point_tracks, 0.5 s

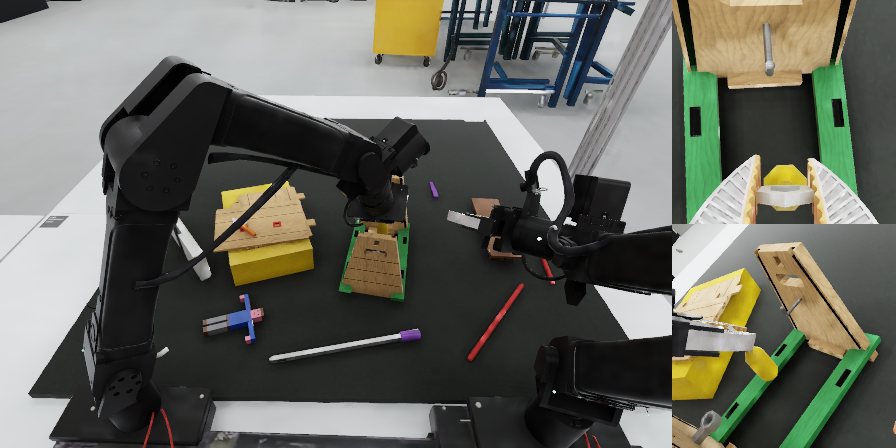R 228 -8 623, -64 -25 73, 74 6 67, 89. L 90 -18 711, 23 26 94, 96 11 -26, 19. Camera 563, 0 -76 -65
0: (542.7, 238.8, 0.536)
1: (452.3, 216.7, 0.587)
2: (483.8, 221.2, 0.660)
10: (374.4, 194.1, 0.599)
11: (392.3, 215.8, 0.706)
12: (372.4, 213.8, 0.717)

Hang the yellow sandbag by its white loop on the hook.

0: (543.0, 238.2, 0.535)
1: (452.0, 216.3, 0.582)
2: (482.5, 220.2, 0.658)
10: (382.3, 197.0, 0.626)
11: (387.2, 214.5, 0.740)
12: (377.4, 213.2, 0.743)
